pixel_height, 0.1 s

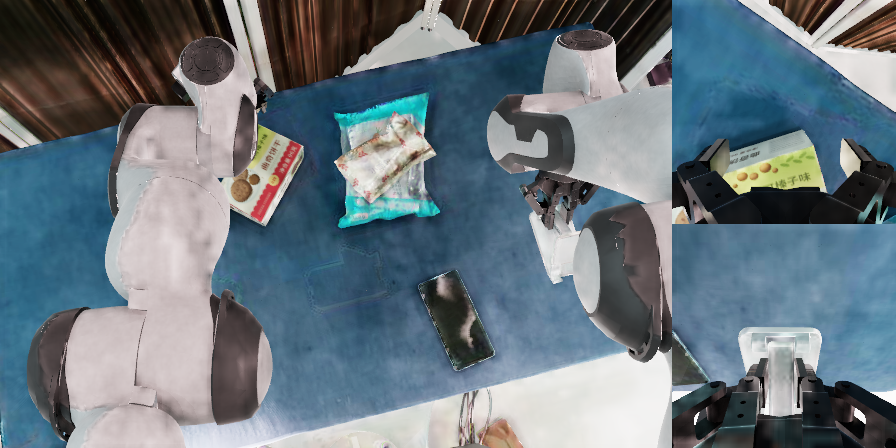R 355 1123 287, 12 86 -49, 97 1 24, 19. L -162 1166 457, 0 99 12, 69 -9 72, 85. Camera 1245, 0 97 24, 100 0 0

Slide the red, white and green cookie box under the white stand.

R557216122500500500481 L243130065500503500501
